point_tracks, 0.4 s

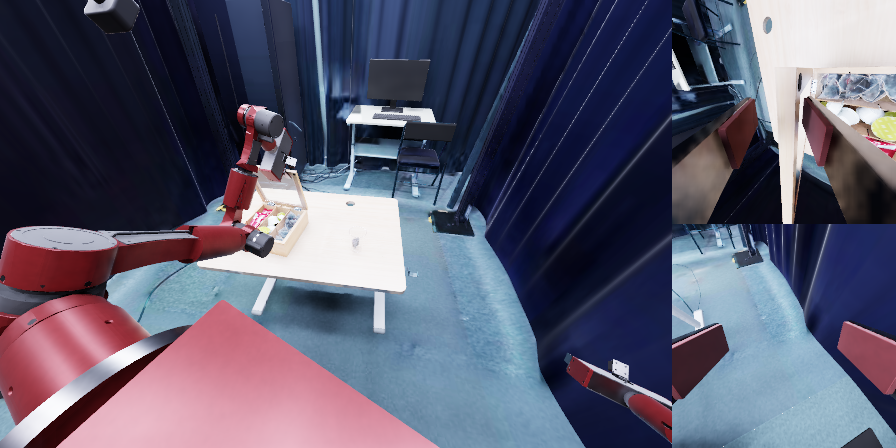R 685 389 609, 40 13 91, 84 34 -42, 92. L -177 -201 867, 18 27 94, -24 94 -23, 38. Base. Head 31 39. Camera 674, 0 -78 -63
0: (627.2, 394.5, 0.500)
1: (566.5, 357.7, 0.633)
2: (621.6, 382.9, 0.586)
10: (275.8, 153.1, 0.753)
11: (287.2, 177.9, 0.860)
12: (291.6, 164.2, 0.873)
base: (0.000, 0.000, 0.000)
head: (0.547, 0.679)

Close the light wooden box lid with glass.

10: (272.4, 157.8, 0.739)
11: (284.8, 181.4, 0.848)
12: (289.0, 167.4, 0.859)
head: (0.545, 0.678)
